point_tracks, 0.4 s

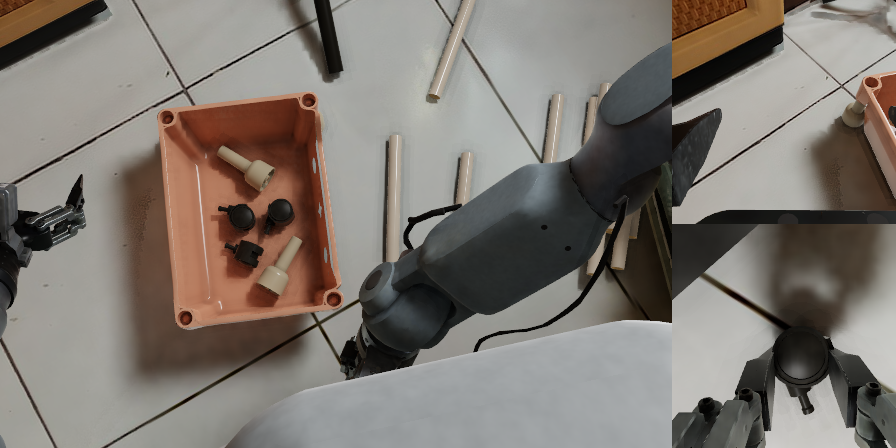R 39 228 1166, -13 47 88, -91 -41 9, 33. L -351 -62 987, 6 -69 72, 100 9 0, 101. Camera 1209, 0 -20 -98
0: (379.0, 359.5, 1.061)
1: (381.1, 395.4, 1.163)
2: (346.9, 379.2, 1.168)
10: (3.4, 243.7, 0.901)
11: (90.2, 176.2, 0.987)
12: (-12.2, 166.8, 0.987)

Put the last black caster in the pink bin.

0: (379.3, 359.6, 1.047)
1: (370.6, 390.8, 1.151)
2: (357.4, 384.5, 1.153)
